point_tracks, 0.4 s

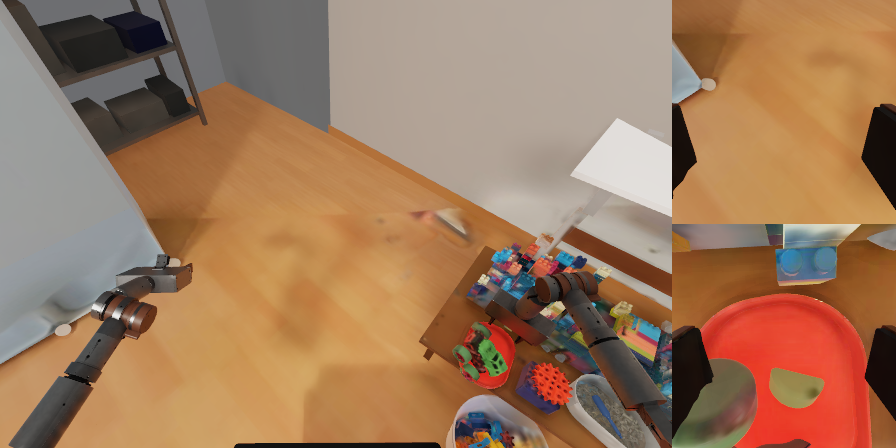R 486 300 916, 12 57 81, 71 52 -47, 72. L -457 127 910, -1 -12 99, 100 -1 1, 72. Base. Camera 1254, 0 -66 -75
0: (520.1, 314.9, 0.818)
1: (490.6, 318.3, 0.937)
2: (521.4, 340.1, 0.894)
10: (151.9, 281.2, 0.791)
11: (191.6, 268.6, 0.911)
12: (159.0, 268.8, 0.910)
base: (0.000, 0.000, 0.000)

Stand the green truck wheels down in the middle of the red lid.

0: (532.4, 299.5, 0.769)
1: (499.4, 304.5, 0.889)
2: (532.4, 326.9, 0.846)
10: (151.8, 281.2, 0.791)
11: (191.6, 268.5, 0.911)
12: (159.0, 268.8, 0.910)
